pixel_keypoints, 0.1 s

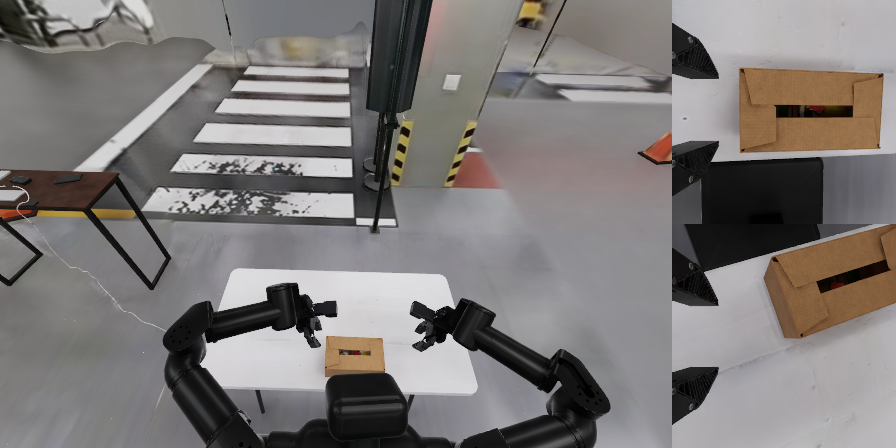R 314 446 1086, -30 58 76, 36 -66 66, 59. L -69 431 1069, 27 72 64, -2 67 -74, 59. Camera 1299, 2 -70 -71

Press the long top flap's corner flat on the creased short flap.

R598657500578688496582655503 L470644496479685492482650500
